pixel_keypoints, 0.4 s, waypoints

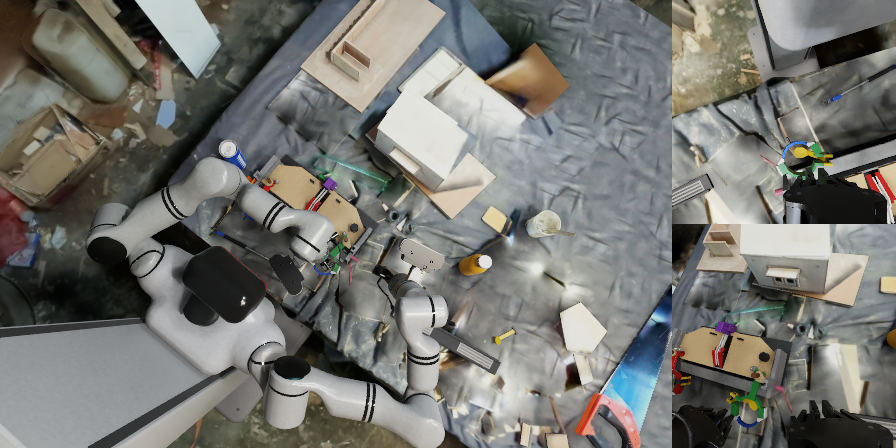R 130 119 1110, -9 -12 99, 90 43 13, 12. L -39 86 1163, 3 17 99, -57 -81 16, 13. Camera 1321, 0 -17 -98

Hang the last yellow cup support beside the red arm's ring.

R563589500547568501557574500 L482541488480539490489559489
